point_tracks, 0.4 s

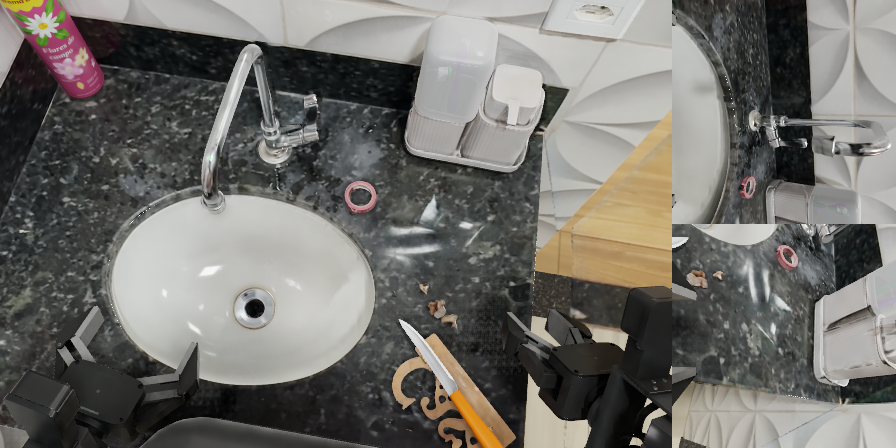R 220 114 687, -28 -41 87, 96 -2 29, 50. L -196 102 660, 32 -73 60, 94 31 -13, 107. Camera 753, 0 -36 -93
0: (602.8, 395.2, 0.582)
1: (505.2, 327.5, 0.677)
2: (559.4, 323.4, 0.697)
10: (91.6, 422.4, 0.588)
11: (208.0, 338.6, 0.652)
12: (101.4, 299.8, 0.668)

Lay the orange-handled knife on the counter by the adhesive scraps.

0: (595.1, 382.1, 0.574)
1: (496.4, 344.9, 0.679)
2: (542.5, 330.4, 0.695)
